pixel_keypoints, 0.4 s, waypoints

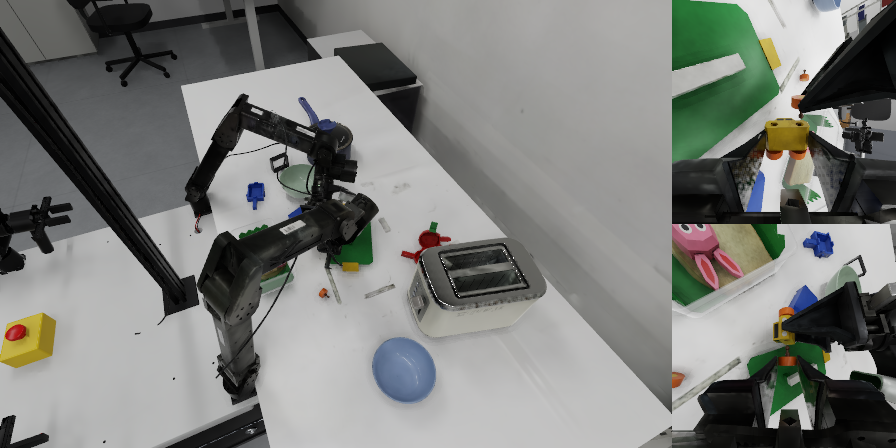R -20 30 891, -21 8 98, 20 -97 12, 24. L -55 18 932, -14 99 4, -39 -2 -92, 54. Camera 798, 0 -63 -78

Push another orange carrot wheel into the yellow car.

R498514506488522507489511504 L486446500477510521483510481
